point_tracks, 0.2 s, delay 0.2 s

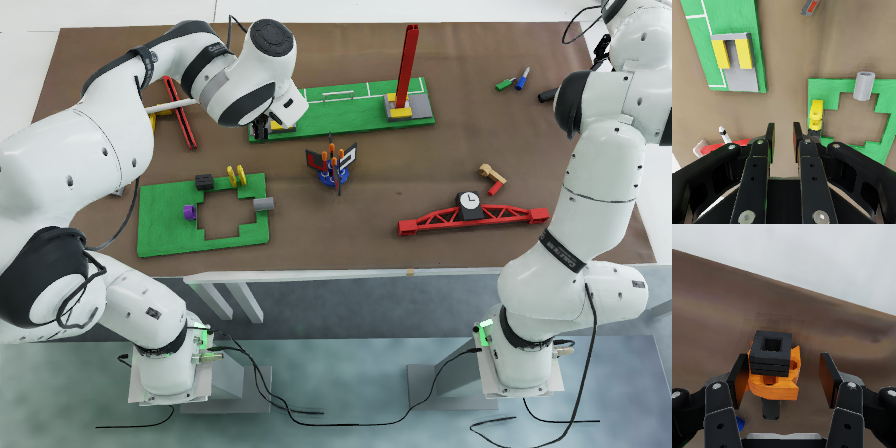R 713 -395 1299, -13 39 91, 28 90 -35, 60. L -174 -223 1060, -23 18 96, 5 98 -17, 21. Camera 1089, -1 -42 -91
0: (629.2, 46.4, 1.190)
1: (591.8, 67.2, 1.313)
2: (605.6, 90.5, 1.285)
10: (261.5, 100.2, 0.945)
11: (257.6, 132.2, 1.056)
12: (257.1, 114.7, 1.063)

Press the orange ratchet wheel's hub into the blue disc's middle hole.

0: (629.7, 43.4, 1.198)
1: (591.6, 64.0, 1.321)
2: (604.3, 87.4, 1.293)
10: (180.9, 83.1, 0.908)
11: (197.6, 121.9, 1.019)
12: (186.0, 108.1, 1.025)
